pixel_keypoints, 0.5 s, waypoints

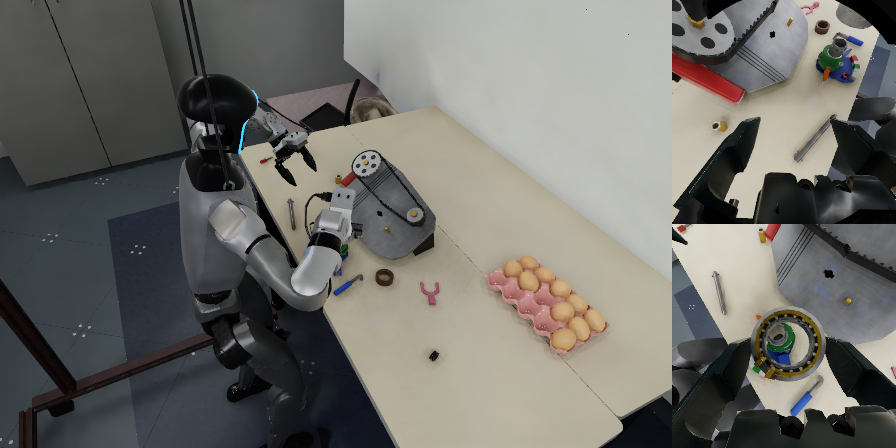R 11 14 1101, 9 4 100, 98 17 -9, 72. L -88 -133 1267, 58 80 12, -60 53 -60, 81. Camera 863, 0 -74 -67

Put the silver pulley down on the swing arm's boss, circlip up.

R496510518489509514510512519 L442374500455441498481414502
